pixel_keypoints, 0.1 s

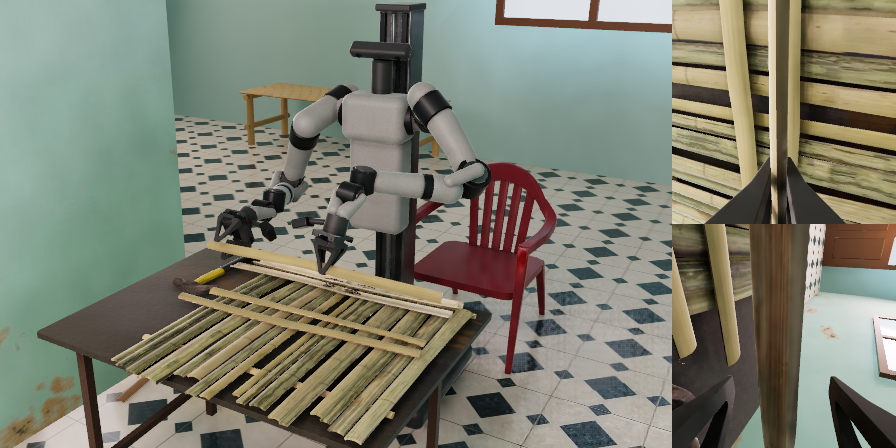R -292 60 1850, -45 63 -63, -17 -75 -63, 59. L -30 108 1721, -27 96 9, 44 4 90, 7. Camera 831, 0 -94 -34

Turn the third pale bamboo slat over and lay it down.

R409483492394550503380520496 L501494499489566497486566501
